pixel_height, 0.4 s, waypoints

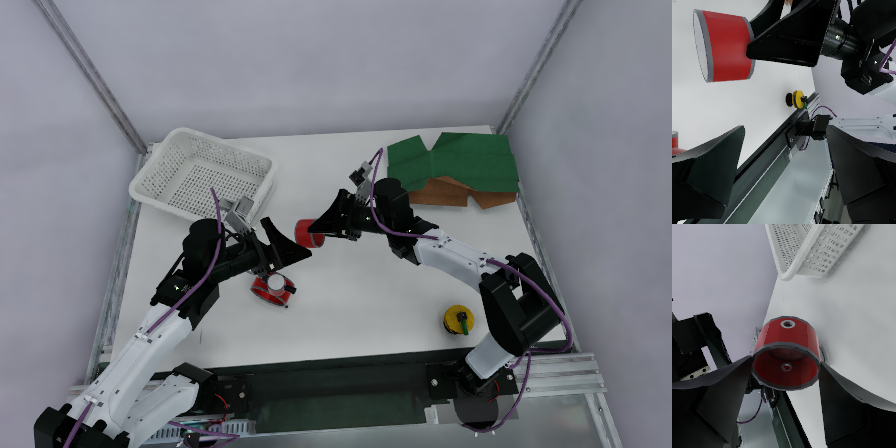R -37 783 415, -89 32 32, 41 86 30, 68. L -83 723 323, 77 33 54, 50 -84 -19, 86. Camera 959, 0 88 48, 100 0 0

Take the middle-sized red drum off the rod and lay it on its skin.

R321245106482508456459 L286262212464471521489
